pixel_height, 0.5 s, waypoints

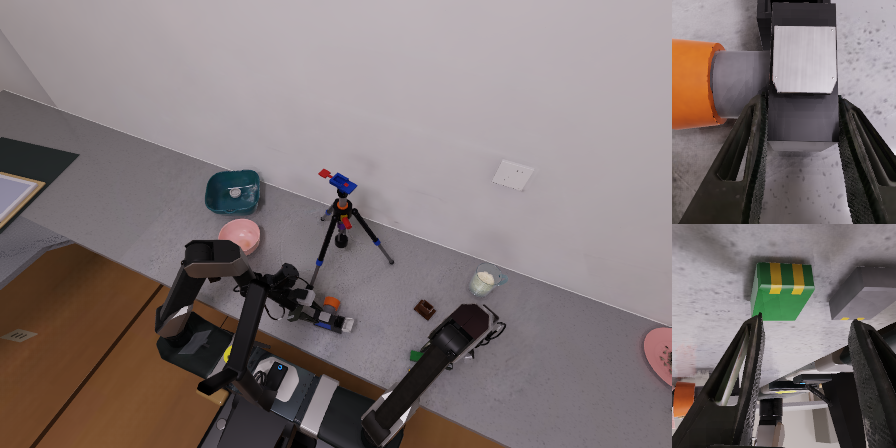R 273 1111 311, -51 85 -9, -3 -13 -99, 40. L -56 1096 436, 78 57 -27, -33 0 -95, 32. Camera 1152, 0 81 59, 100 0 0

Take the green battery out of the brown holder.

R413357049481445462499 L317315057500500500468
